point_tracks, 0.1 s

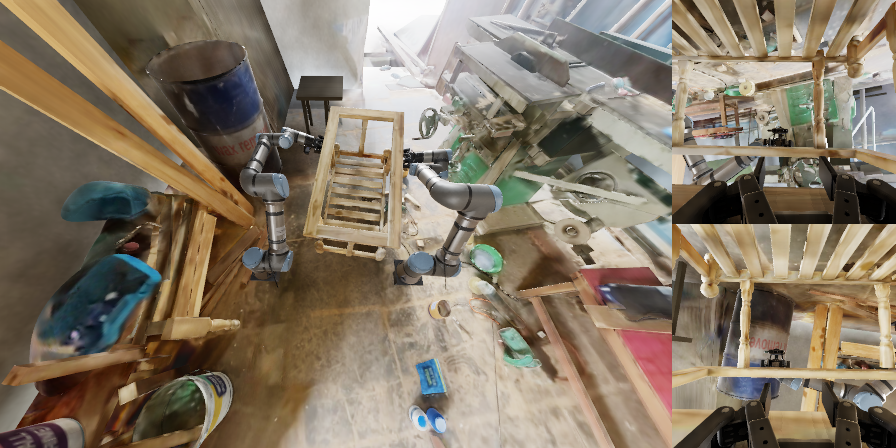R 382 -421 1225, -96 -1 28, -11 94 -33, 55. L -41 -516 1273, 96 24 16, 17 -91 37, 57. Camera 1390, -1 -49 -87
0: (414.5, 157.8, 1.191)
1: (394.7, 154.7, 1.237)
2: (394.6, 164.1, 1.213)
10: (312.7, 142.4, 1.255)
11: (331.0, 143.5, 1.288)
12: (328.9, 152.2, 1.259)

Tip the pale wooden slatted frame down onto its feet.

0: (414.3, 157.5, 1.194)
1: (394.6, 154.3, 1.240)
2: (394.5, 163.9, 1.215)
10: (312.8, 141.4, 1.252)
11: (331.2, 142.3, 1.284)
12: (329.2, 151.1, 1.256)
